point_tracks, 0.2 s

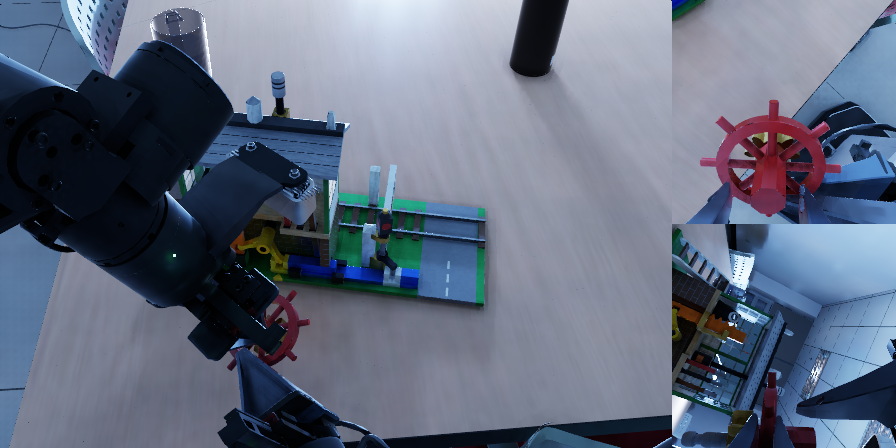R -64 108 515, -49 -64 59, -37 -46 -81, 7. L -71 70 504, 35 48 81, 69 45 -57, 33. Camera 601, 0 -70 -72
0: (328.4, 506.8, 0.445)
1: (259.6, 371.4, 0.526)
2: (243.0, 361.1, 0.504)
10: (148.1, 245.2, 0.407)
11: (263.2, 338.2, 0.489)
12: (219.3, 299.8, 0.519)

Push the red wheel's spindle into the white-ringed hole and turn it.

0: (328.6, 506.8, 0.445)
1: (257.6, 370.1, 0.524)
2: (245.3, 362.5, 0.507)
10: (157.3, 248.3, 0.413)
11: (271.1, 338.4, 0.494)
12: (226.8, 299.8, 0.525)
